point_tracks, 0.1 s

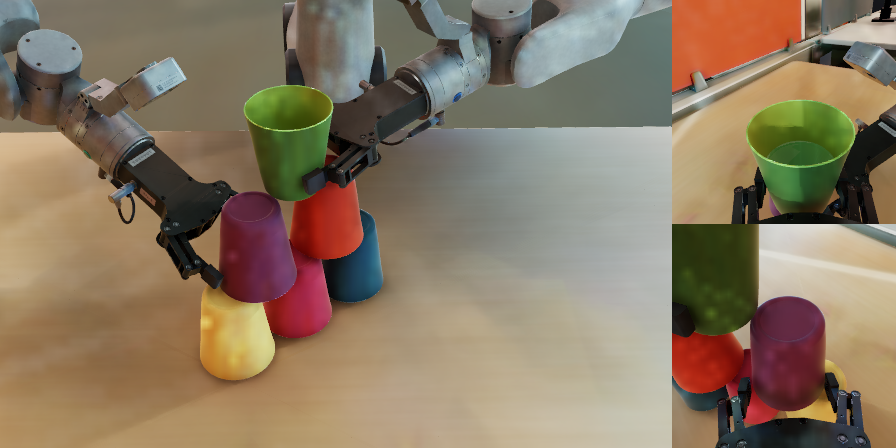R -98 25 677, 75 65 -10, -55 53 -64, 70. L -35 -59 634, -80 51 -33, -59 -52 62, 61. Camera 556, 0 -77 -64
0: (145.7, 169.8, 0.690)
1: (263.5, 224.9, 0.706)
2: (203.5, 276.5, 0.648)
10: (399.2, 100.6, 0.674)
11: (274.2, 139.7, 0.659)
12: (323.8, 181.0, 0.608)

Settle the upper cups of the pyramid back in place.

0: (146.8, 171.4, 0.687)
1: (263.7, 227.6, 0.702)
2: (207.6, 276.7, 0.648)
10: (399.2, 100.4, 0.674)
11: (277.3, 142.3, 0.656)
12: (320.4, 178.0, 0.612)
